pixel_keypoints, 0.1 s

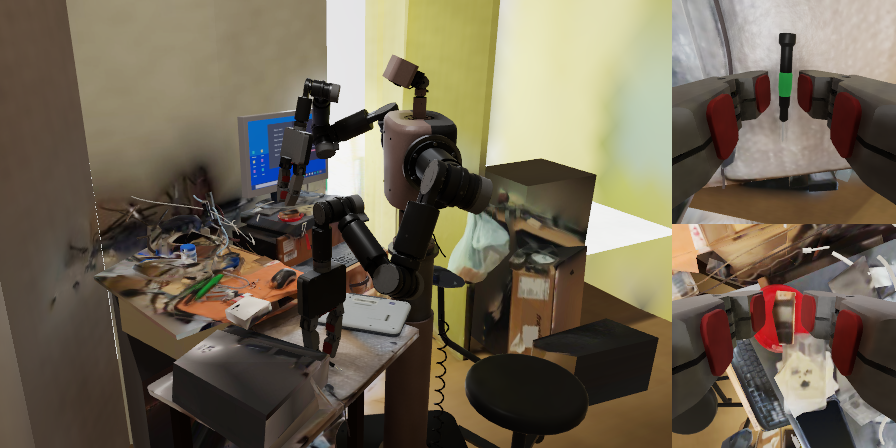R -181 -80 2189, -20 96 22, -51 -29 81, 43. L -36 364 1643, 0 94 34, 70 -24 67, 34. Camera 919, 0 -94 -34

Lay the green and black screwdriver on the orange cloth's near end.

R456419500455472498446463502 L487642500495693502479706499
